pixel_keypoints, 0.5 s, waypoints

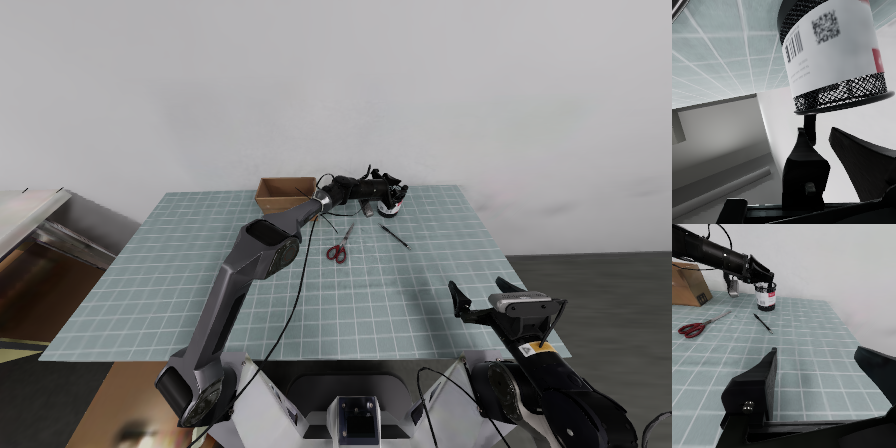R 323 140 439, -1 -51 86, 99 -10 -4, 100. L 208 -118 630, 89 -11 44, -29 -88 38, 34. Camera 564, -2 -61 -79

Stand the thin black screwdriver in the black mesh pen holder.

R684671500613594500669588499 L501431344535422368541450364
